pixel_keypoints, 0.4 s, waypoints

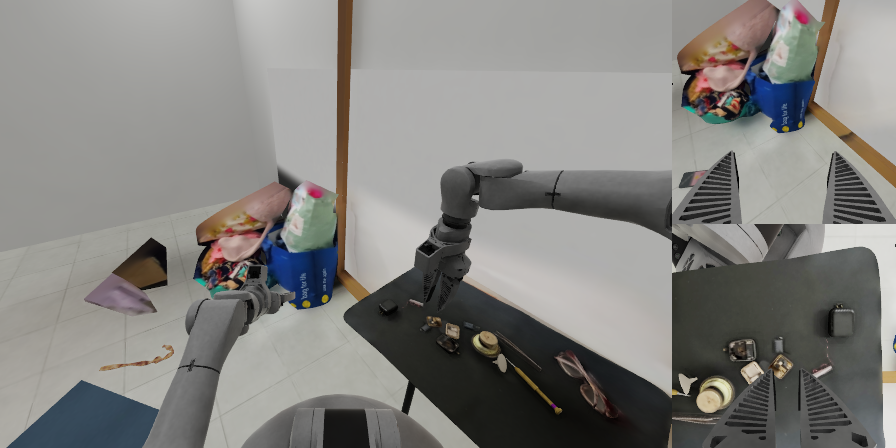R 258 205 712, -1 87 50, -56 -42 72, 32. L -200 230 872, 3 16 99, 100 -2 -2, 119. Base. Camera 602, 1 -87 -50

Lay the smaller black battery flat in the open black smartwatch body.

R605566496605631493587610500 B501500500
